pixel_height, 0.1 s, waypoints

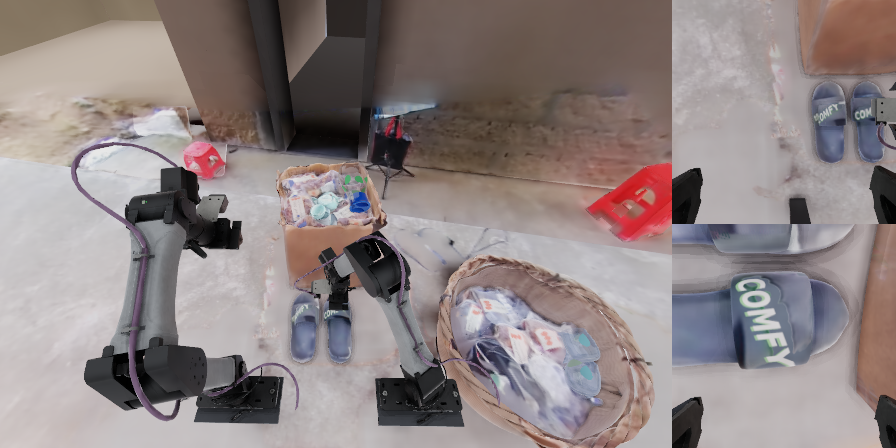R 0 933 456, -6 99 10, -1 -10 99, 89. L -292 530 412, 1 89 45, 100 -1 -1, 89. Camera 1107, 0 75 66, 100 1 0

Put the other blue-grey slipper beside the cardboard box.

R337296175501500501501 L221240577500499500501
